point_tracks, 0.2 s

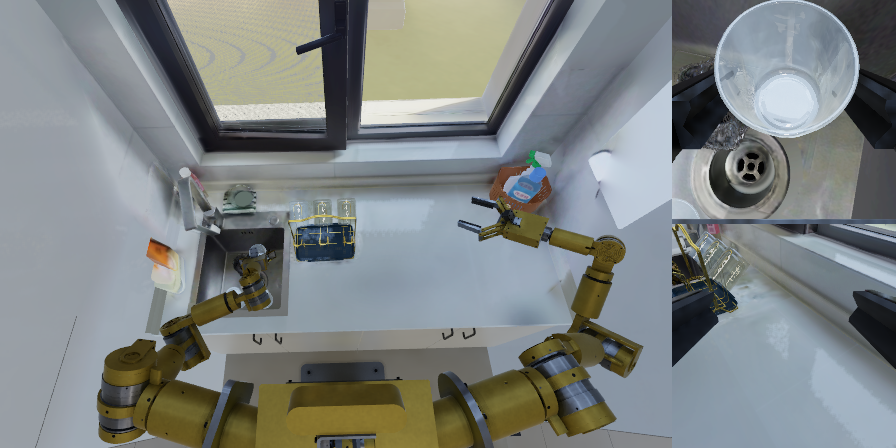R 403 -41 1076, -77 -30 56, 56 -75 37, 87. L -314 125 1401, -14 -11 98, 97 -24 11, 67. Camera 1189, -2 -45 -89
0: (504.2, 222.2, 1.009)
1: (457.0, 223.5, 1.057)
2: (471.2, 198.6, 1.096)
10: (256.8, 260.8, 1.283)
11: (269.8, 251.8, 1.406)
12: (248.8, 257.1, 1.396)

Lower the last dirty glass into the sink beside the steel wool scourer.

0: (504.2, 222.2, 1.009)
1: (456.9, 223.6, 1.056)
2: (471.3, 198.4, 1.096)
10: (258.9, 262.7, 1.308)
11: (266.2, 255.0, 1.428)
12: (255.3, 258.0, 1.423)
